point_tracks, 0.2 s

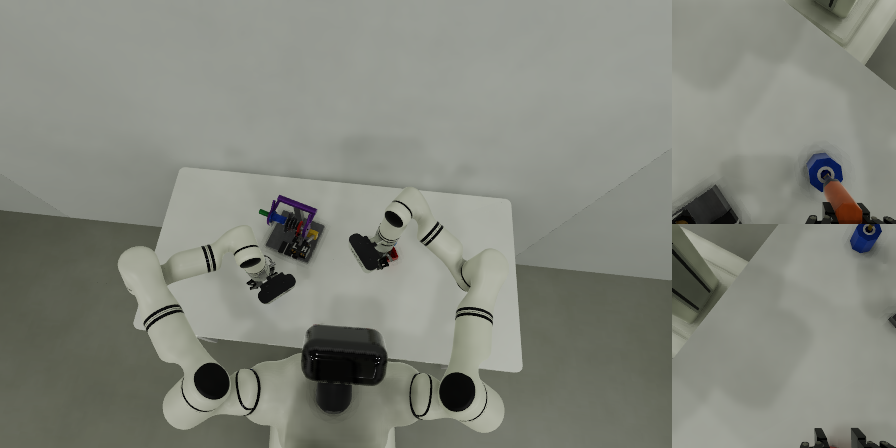R 108 108 1135, -13 44 89, -49 -80 33, 25. L -211 174 1155, -3 37 93, -84 50 -22, 20. Camera 1282, 1 -38 -92
0: (382.4, 244.8, 1.028)
1: (376.9, 267.4, 1.127)
2: (368.9, 254.7, 1.142)
10: (258.7, 272.4, 1.044)
11: (259.3, 286.1, 1.151)
12: (270.9, 279.0, 1.160)

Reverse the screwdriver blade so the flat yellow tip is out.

0: (382.3, 244.8, 1.028)
1: (377.0, 267.6, 1.127)
2: (368.8, 254.6, 1.142)
10: (259.4, 272.9, 1.051)
11: (262.9, 284.6, 1.160)
12: (268.7, 281.0, 1.164)
